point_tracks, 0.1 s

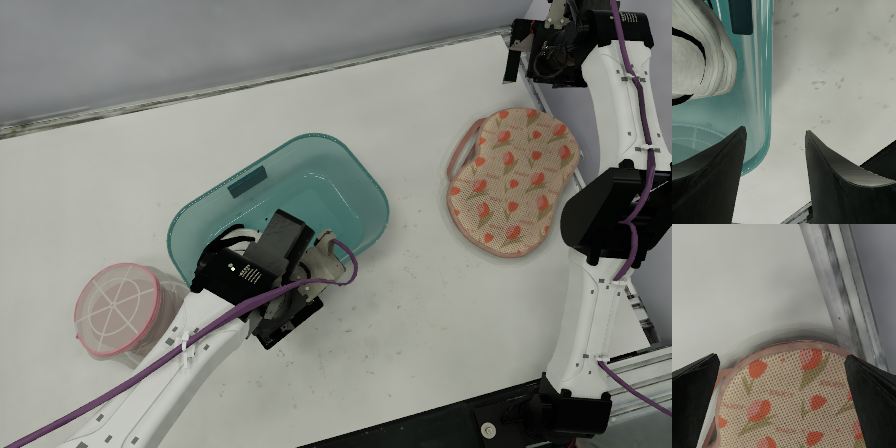R 368 -273 824, 6 -23 97, 99 10 -4, 91. L -109 151 691, 9 27 96, 62 74 -27, 46. Camera 792, 0 -33 -94
0: (559.0, 72.3, 0.708)
1: (501.6, 76.4, 0.826)
2: (561.2, 81.7, 0.822)
10: (245.1, 313.6, 0.576)
11: (279.5, 336.5, 0.682)
12: (255.4, 303.0, 0.700)

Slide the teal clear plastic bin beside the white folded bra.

0: (551.5, 78.0, 0.753)
1: (497.7, 81.6, 0.872)
2: (554.0, 86.7, 0.868)
10: (248.7, 315.0, 0.594)
11: (274.2, 324.6, 0.707)
12: (265.8, 313.6, 0.712)
